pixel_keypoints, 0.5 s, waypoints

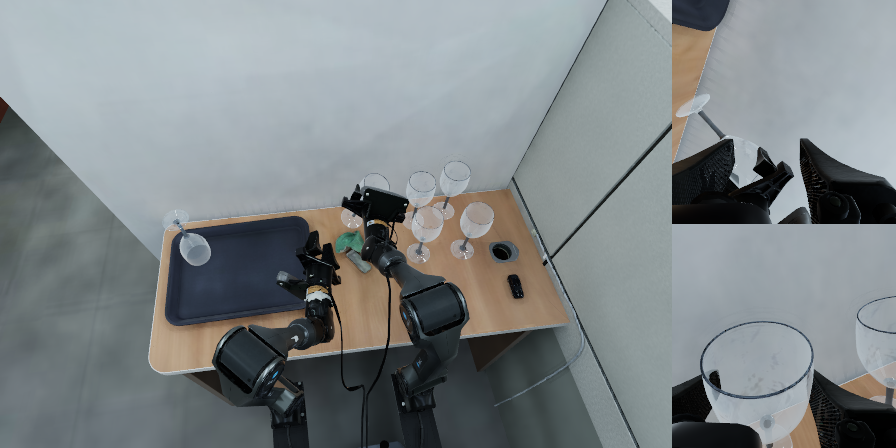R 94 -82 1057, 1 -65 76, 95 25 21, 75. L -39 44 984, 1 -81 58, -53 -50 -69, 55. Camera 1047, -3 -54 -84

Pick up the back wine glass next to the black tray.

R551508464521448426541462466 L483593500475515497494538503
